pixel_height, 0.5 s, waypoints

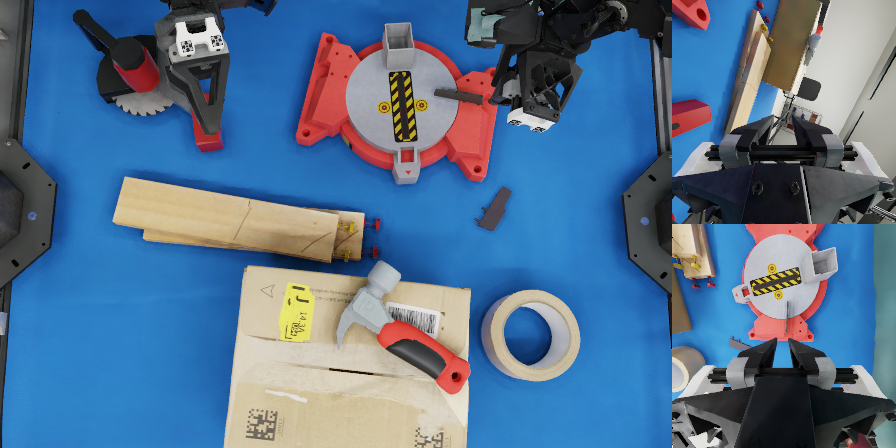R 209 680 328, -27 96 4, 18 1 98, 18. L -137 631 267, 25 33 -91, 30 -92 -25, 29. Camera 784, 1 97 23, 100 -1 0

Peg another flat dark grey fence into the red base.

R521111113506465491518 L211120153500500500501
